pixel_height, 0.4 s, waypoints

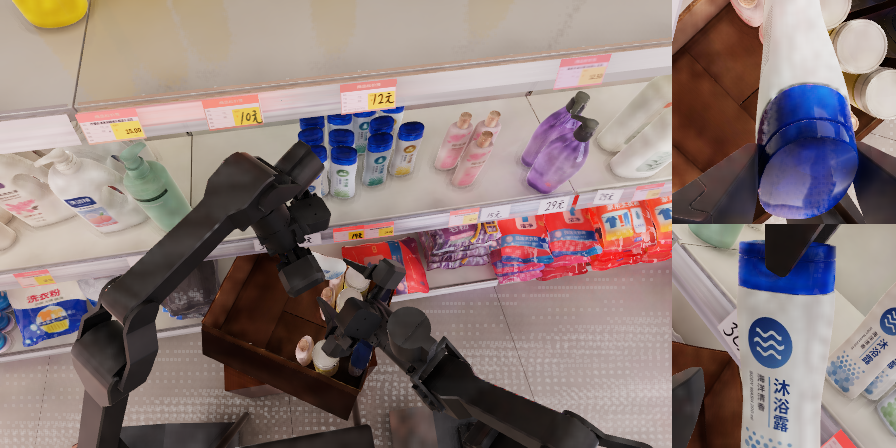R 4 657 216, -66 24 71, 54 -51 67, 81. L -70 638 256, 17 99 -3, 46 -10 -88, 30. Camera 781, 1 89 45, 100 -1 0

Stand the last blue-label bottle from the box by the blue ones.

R332284124501497498501 L293258153494474493488
